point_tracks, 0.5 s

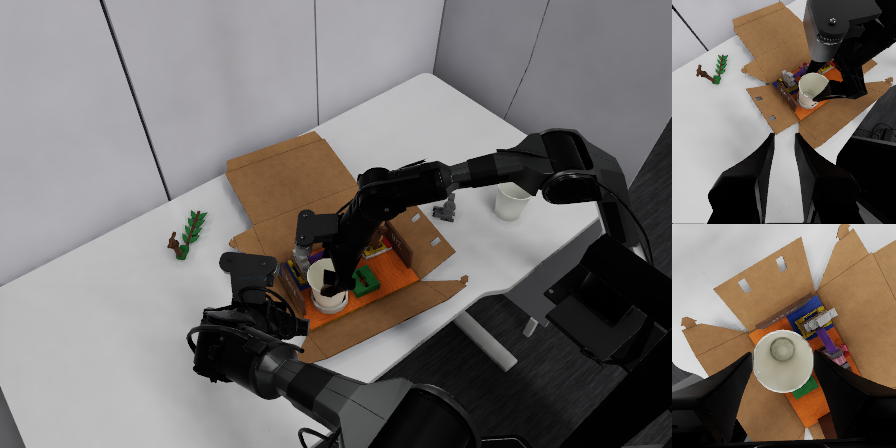R -13 84 954, -35 60 72, 4 -76 65, 75. L -103 133 814, 8 1 100, 99 10 -8, 23. Camera 879, 0 -64 -76
0: (354.5, 232.2, 0.867)
1: (327.4, 295.0, 0.923)
2: (330.0, 250.6, 0.985)
10: (247.9, 326.9, 0.694)
11: (281.5, 314.4, 0.812)
12: (253.1, 311.0, 0.816)

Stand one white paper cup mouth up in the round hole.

0: (353.9, 232.5, 0.868)
1: (327.0, 300.3, 0.918)
2: (330.2, 246.7, 0.992)
10: (247.8, 326.9, 0.694)
11: (281.5, 314.4, 0.812)
12: (252.8, 310.9, 0.816)
